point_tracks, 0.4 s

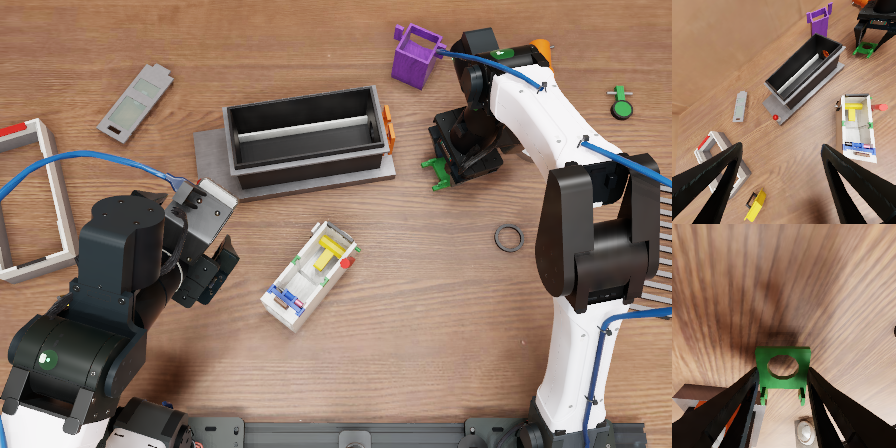R 176 -87 938, -16 38 91, 37 88 -30, 49. L -163 0 686, 13 -44 89, 81 56 15, 80. Camera 895, 1 -31 -95
0: (478.7, 127.2, 0.829)
1: (440.6, 149.1, 0.949)
2: (459.6, 187.0, 0.928)
10: (148.4, 278.6, 0.580)
11: (229.1, 248.4, 0.694)
12: (153.5, 198.3, 0.679)

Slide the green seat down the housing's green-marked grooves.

0: (487.2, 145.3, 0.794)
1: (433.8, 179.3, 0.896)
2: (441.4, 194.3, 0.890)
10: (210.8, 281.6, 0.589)
11: (284.4, 263.2, 0.703)
12: (216.9, 206.6, 0.693)
